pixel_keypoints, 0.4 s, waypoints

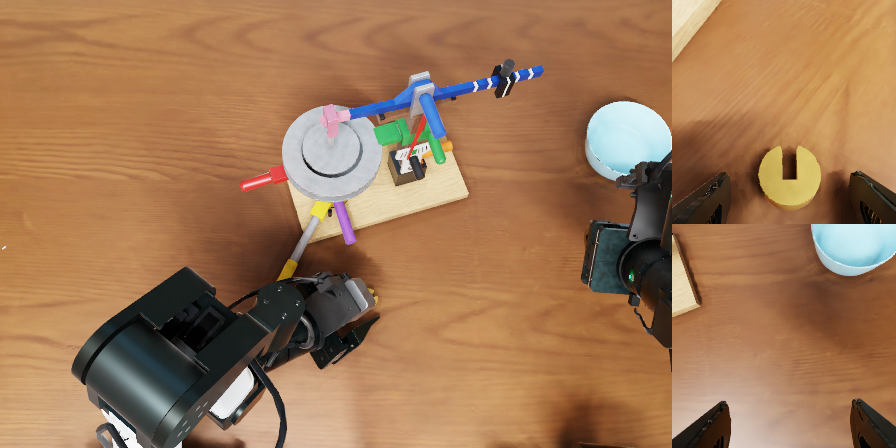R 308 17 734, 5 -26 96, 100 8 -3, 53. L 32 109 900, 74 -25 62, 51 81 -28, 55. Camera 898, 0 -33 -94

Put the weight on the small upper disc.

R823578500742519500812527500 L459661500543651498513577500
